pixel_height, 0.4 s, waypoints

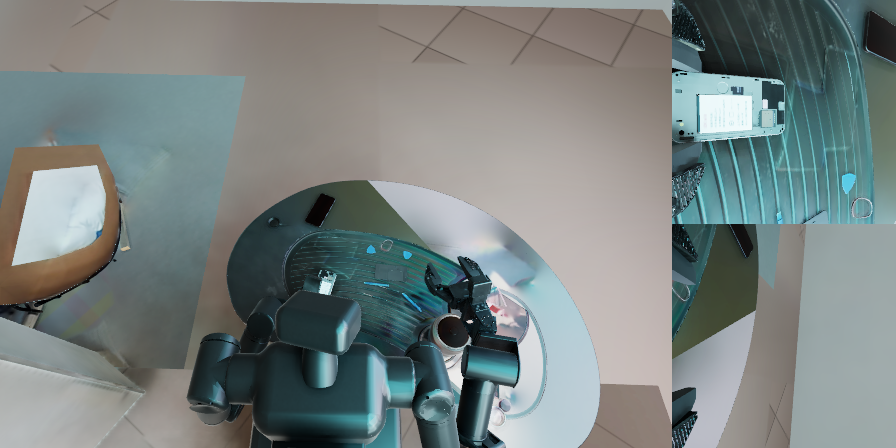R 316 1049 470, -22 28 94, 97 1 23, 82. L -53 1240 416, 21 77 60, 95 -2 -32, 59. Camera 1261, 0 87 49, 100 0 0

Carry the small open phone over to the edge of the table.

L278300032502530502459
